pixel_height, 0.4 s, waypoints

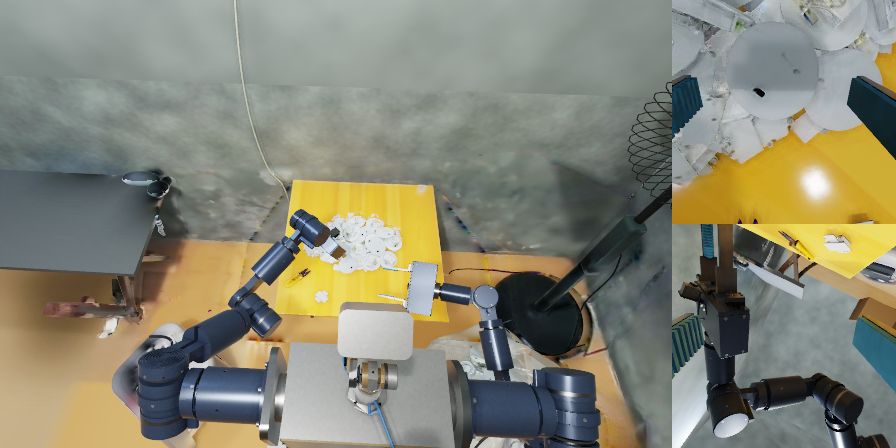R 157 1172 563, -94 19 28, -17 42 -89, 81. L 0 1233 727, 35 91 22, 64 -6 -77, 80. Camera 1312, 0 83 56, 100 0 0

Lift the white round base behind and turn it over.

R385282140500500500501 L340251039500500500501
